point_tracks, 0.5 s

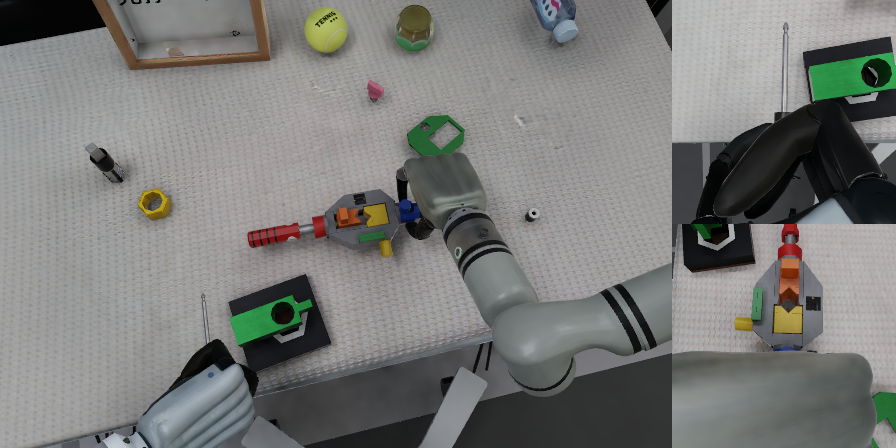R 98 -13 763, -47 39 79, -21 -92 33, 28, tips -16 97 108, -33 123 135, -29 87 77, -41 86 60, -60 81 54. L -142 163 639, -16 -6 98, 97 -17 15, 14, tips 15 97 106, 40 110 135, 36 84 80, 49 85 63, 64 81 53. Camera 770, 0 -32 -95
0: (465.8, 173.5, 0.669)
1: (412.2, 230.5, 0.756)
2: (403.4, 198.1, 0.771)
3: (-0.016, 0.097, 0.108)
4: (-0.033, 0.123, 0.135)
5: (-0.029, 0.087, 0.077)
6: (-0.041, 0.086, 0.060)
7: (-0.060, 0.081, 0.054)
10: (203.7, 406.8, 0.521)
11: (225.9, 364.0, 0.642)
12: (195.8, 370.2, 0.637)
13: (0.015, 0.097, 0.106)
14: (0.040, 0.110, 0.135)
15: (0.036, 0.084, 0.080)
16: (0.049, 0.085, 0.063)
17: (0.064, 0.081, 0.053)

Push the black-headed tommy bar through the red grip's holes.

0: (503.8, 187.6, 0.654)
1: (440.1, 231.7, 0.746)
2: (436.7, 217.7, 0.752)
3: (-0.016, 0.097, 0.109)
4: (-0.033, 0.123, 0.134)
10: (259.2, 393.4, 0.516)
11: (269.1, 353.8, 0.636)
12: (251.3, 356.0, 0.633)
